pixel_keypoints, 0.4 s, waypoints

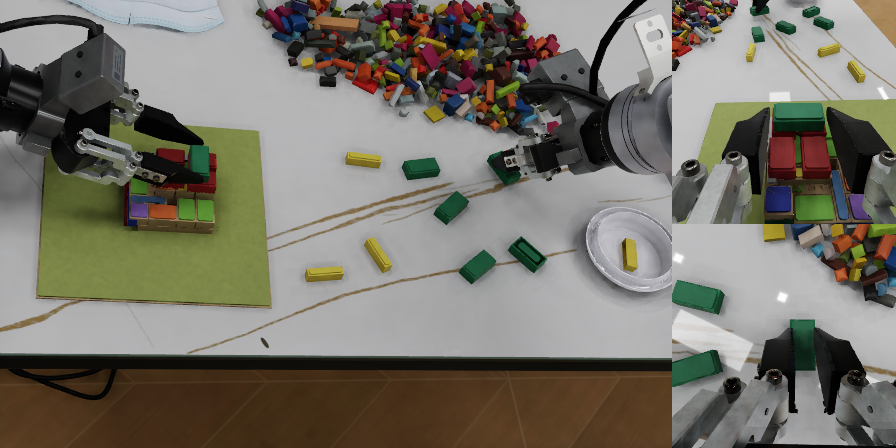R 160 -60 1153, -47 8 88, 83 -31 47, 15. L -122 -55 1027, 83 27 49, 7 82 -57, 39. Camera 854, 23 -58 -78

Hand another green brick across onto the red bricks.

R706344442615380450632370445 L219328474360423481356343477
